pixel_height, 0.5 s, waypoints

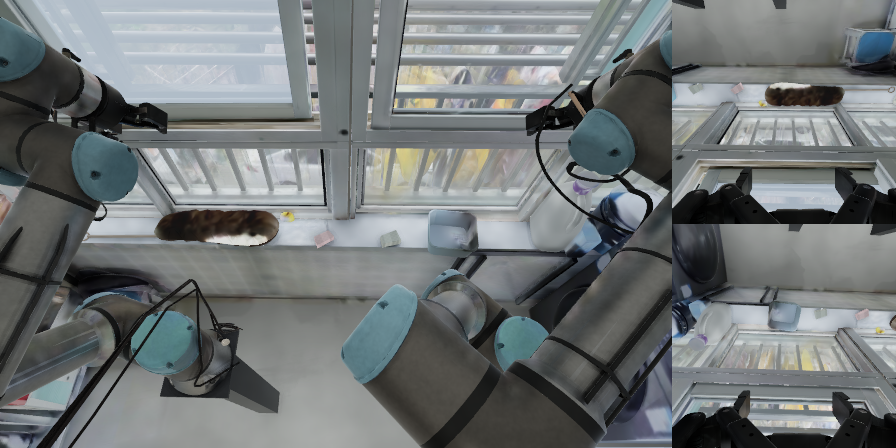R 418 541 539, 0 88 48, -100 0 0, 87. L -399 532 549, 2 88 47, -100 2 2, 88. Camera 1310, -2 86 52, 100 2 0

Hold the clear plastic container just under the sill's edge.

R551130770500500500501 L148120750494483497500
